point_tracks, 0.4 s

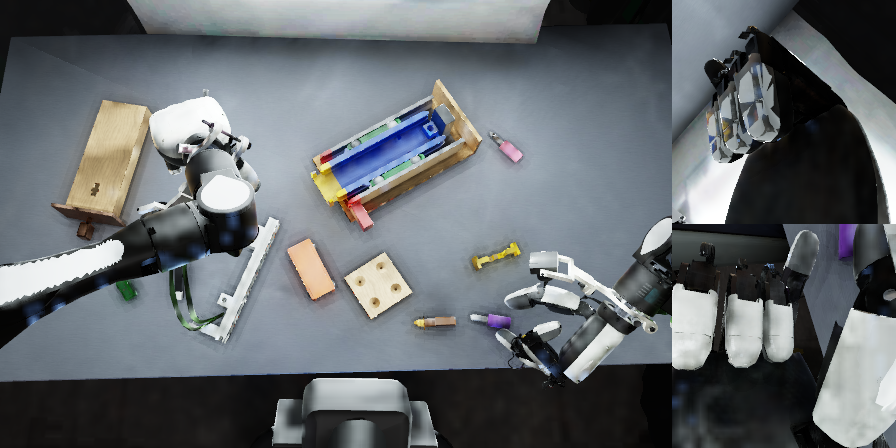R 253 140 815, -43 -2 90, 30 -95 13, 31, tips 38 100 69, 40 45 76, 25 72 4, 39 72 -9, 55 69 -26. L -158 -83 800, 46 -1 89, -50 -83 25, 74, tips 24 -120 73, 30 -23 76, 17 -69 6, 32 -69 -7, 46 -70 -20. Camera 867, -2 -29 -96
0: (577.2, 336.2, 0.707)
1: (505.0, 336.7, 0.812)
2: (514.0, 303.2, 0.818)
3: (0.038, 0.100, 0.069)
4: (0.040, 0.045, 0.076)
5: (0.025, 0.072, 0.004)
6: (0.039, 0.072, -0.009)
7: (0.055, 0.069, -0.026)
10: (164.2, 157.7, 0.693)
11: (210.9, 139.7, 0.812)
12: (240.7, 192.3, 0.788)
13: (0.024, -0.120, 0.073)
14: (0.030, -0.023, 0.076)
15: (0.017, -0.069, 0.006)
16: (0.032, -0.069, -0.007)
17: (0.046, -0.070, -0.020)

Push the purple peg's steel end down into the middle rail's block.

0: (573.7, 337.7, 0.719)
1: (503.0, 337.8, 0.824)
2: (511.7, 305.5, 0.831)
4: (0.040, 0.046, 0.076)
10: (162.2, 157.1, 0.693)
11: (208.2, 137.8, 0.812)
12: (239.9, 192.9, 0.788)
13: (0.024, -0.119, 0.073)
